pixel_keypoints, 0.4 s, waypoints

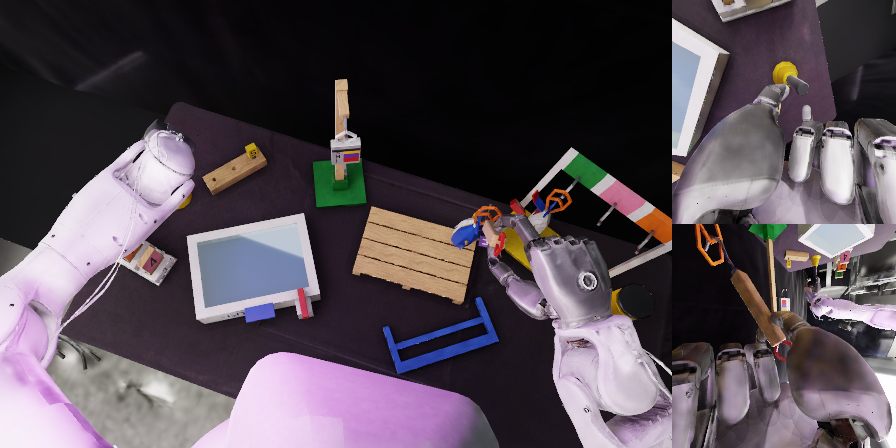R 224 21 704, -45 -39 80, -28 91 29, 16, tips -47 -81 193, -46 -108 194, -27 -77 97, -7 -80 91, 11 -88 81. L -334 -105 998, -50 31 81, -5 -94 33, 36, tips -50 72 194, -49 116 195, -27 77 97, -6 80 92, 12 87 83. Camera 1032, 0 -34 -94

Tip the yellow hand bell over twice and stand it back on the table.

R745597495679521501673540494i500501500 L348382500334400501332442499t500500500i500499500
